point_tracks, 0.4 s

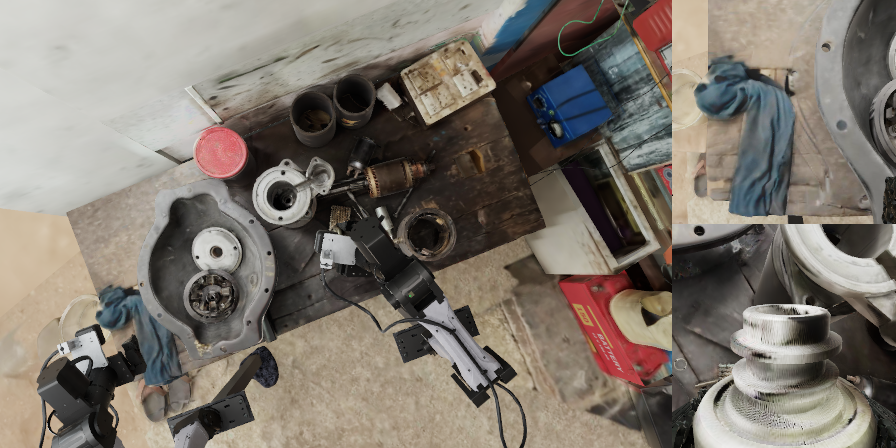R 8 32 1096, -53 -24 81, 18 -97 -17, 59. L -451 251 1074, -17 -39 91, 94 -34 3, 93. Camera 1404, 0 -5 -100
0: (374.3, 256.7, 0.998)
1: (336.3, 258.0, 1.102)
2: (343.1, 221.0, 1.089)
10: (97.7, 388.7, 0.965)
11: (138.5, 339.2, 1.076)
12: (85.2, 358.8, 1.073)

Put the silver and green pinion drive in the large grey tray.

0: (337.4, 267.7, 0.999)
1: (300.7, 251.3, 1.092)
2: (309.4, 235.2, 1.089)
10: (96.9, 388.6, 0.964)
11: (137.8, 338.2, 1.073)
12: (84.1, 357.5, 1.070)
